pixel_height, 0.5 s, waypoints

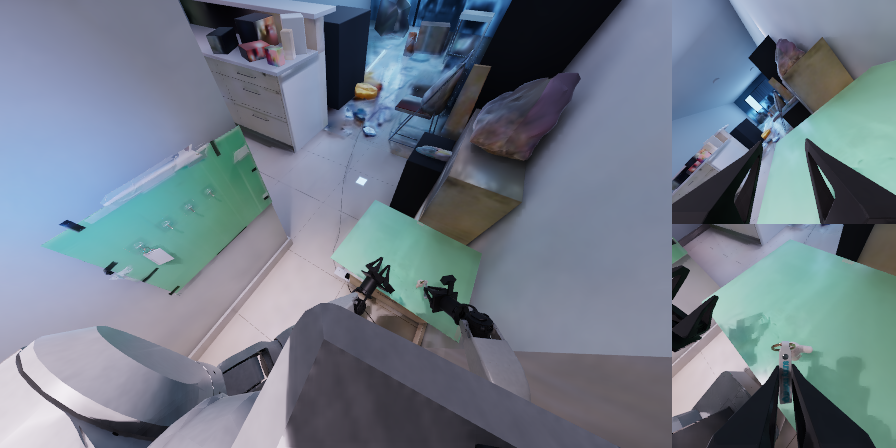R 370 789 188, -27 68 68, 96 19 19, 14. L 204 769 292, 63 -13 77, 62 68 -39, 51. Base. Head 25 57. Camera 933, 0 84 54, 100 0 0

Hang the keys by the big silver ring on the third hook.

R429277164498537542486 L401276148529516505488 B500500500
